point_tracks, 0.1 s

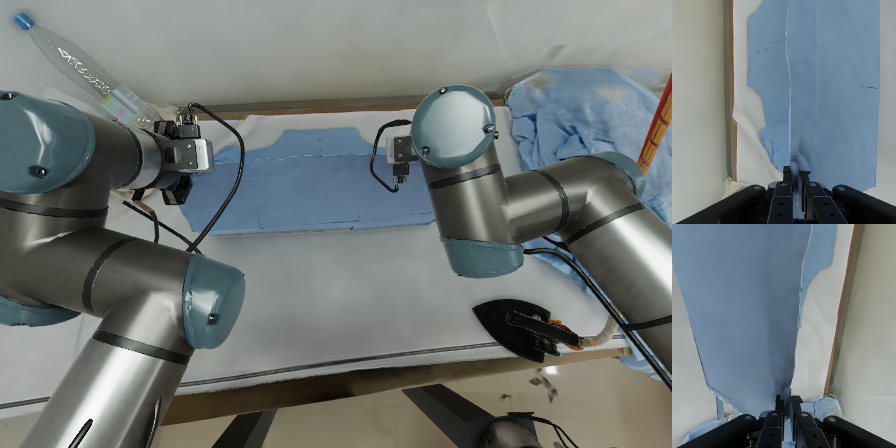R 215 -136 557, 35 -14 93, -5 -99 -14, 9. L -264 -104 520, -9 -13 99, 5 99 14, 9. Camera 782, 5 -29 -96
0: (447.5, 147.6, 0.445)
1: (446.8, 161.6, 0.559)
2: (446.8, 146.3, 0.555)
10: (154.3, 161.3, 0.401)
11: (191.0, 174.9, 0.522)
12: (189.2, 158.7, 0.518)

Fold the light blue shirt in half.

0: (441.5, 141.1, 0.464)
1: (441.9, 153.3, 0.577)
2: (442.0, 143.0, 0.574)
10: (161.0, 153.5, 0.420)
11: (194.9, 165.9, 0.540)
12: (193.7, 155.1, 0.537)
